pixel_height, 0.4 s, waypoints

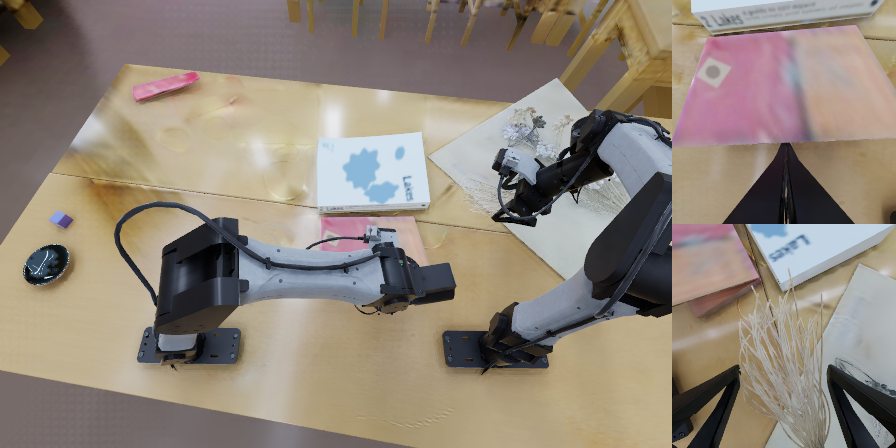R 353 605 363, -42 90 14, 44 7 90, 91. L 71 657 216, -2 89 46, 100 4 -4, 0. Camera 730, -1 89 46, 100 1 0

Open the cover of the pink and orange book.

R501213131508496502497 L375233129533499497500
